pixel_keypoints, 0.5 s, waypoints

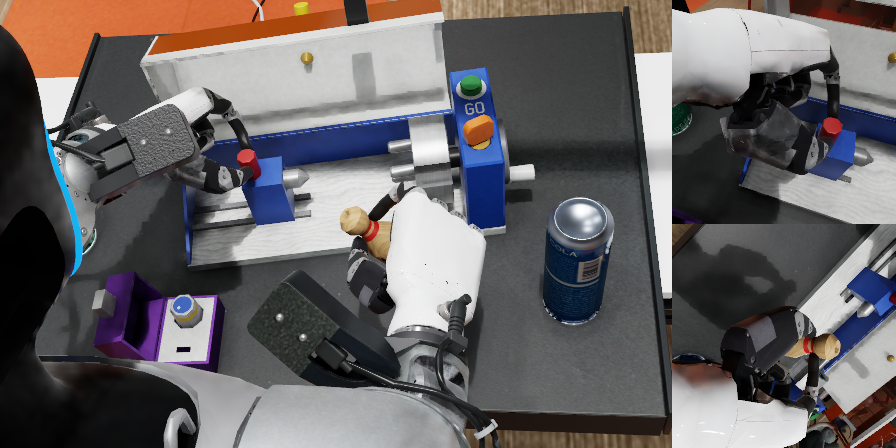R 25 4 757, -42 -15 90, 48 -87 8, 17, tips 11 87 182, 0 120 181, -11 83 117, -28 85 117, -46 87 119. L -83 -60 856, 70 34 62, 2 87 -50, 17, tips 6 -85 182, -4 -120 178, -16 -83 118, -33 -83 117, -51 -87 118. Camera 740, -16 -56 -81

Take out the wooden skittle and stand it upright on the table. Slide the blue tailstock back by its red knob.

R718684470598589445615563446t500500500i500500500m500500500 L323325498426417503427391494t500500500i500500500r500500500
